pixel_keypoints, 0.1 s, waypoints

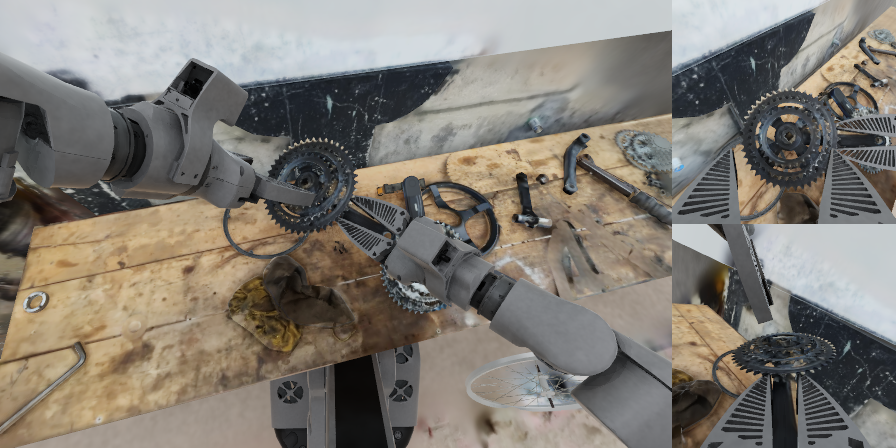R 22 -22 520, -68 -44 58, 57 -82 5, 33. L -93 -70 475, 36 -2 93, 82 48 -31, 118. Camera 608, 2 -46 -89

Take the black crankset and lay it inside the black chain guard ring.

R567529501507486500513472497 L388411499477461498409401500
